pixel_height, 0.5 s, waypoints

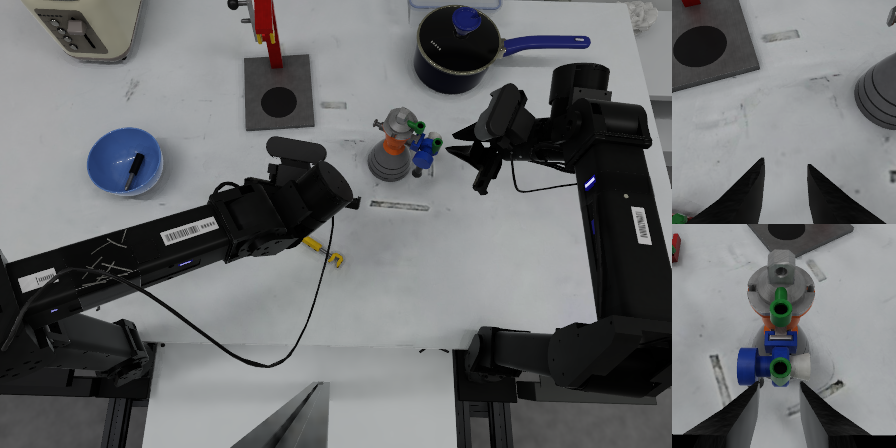R 198 612 336, -63 70 34, 47 -1 88, 26. L -33 650 295, 14 70 70, 98 1 -21, 24. Camera 769, 1 95 31, 100 -1 0

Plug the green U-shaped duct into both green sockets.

R457144157500500500500 L245210057463449529501
